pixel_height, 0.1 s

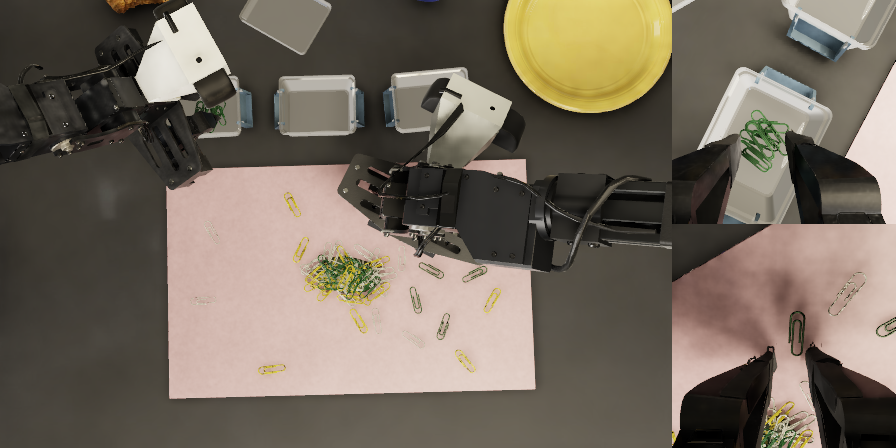R 61 843 60, -1 100 0, 89 1 -45, 18. L -145 810 173, 41 88 23, 49 0 -87, 24. Camera 862, -2 100 7, 100 2 0

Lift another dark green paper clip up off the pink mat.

R412223012500500498501 L204106052500500500502
